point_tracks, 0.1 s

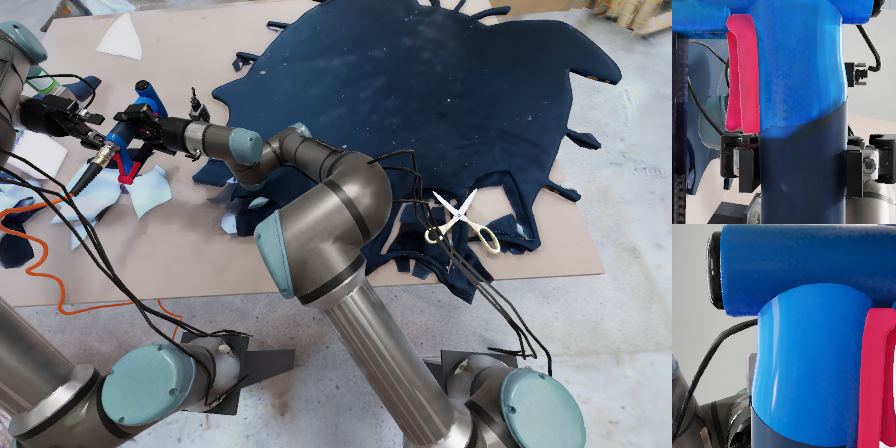R -488 -230 684, -97 -20 12, 2 47 88, 49. L -517 -208 668, 97 23 2, 12 -43 -89, 73. Camera 741, -5 -39 -92
0: (174.0, 133.9, 0.669)
1: (117.9, 114.0, 0.653)
2: (136.9, 136.7, 0.714)
10: (58.1, 120.8, 0.665)
11: (98.0, 118.0, 0.627)
12: (121.0, 146.9, 0.709)

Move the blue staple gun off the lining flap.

0: (174.0, 134.0, 0.669)
1: (123.8, 121.1, 0.671)
2: (131.7, 130.5, 0.696)
10: (62.9, 120.1, 0.665)
11: (103.2, 118.3, 0.627)
12: (125.1, 147.0, 0.709)
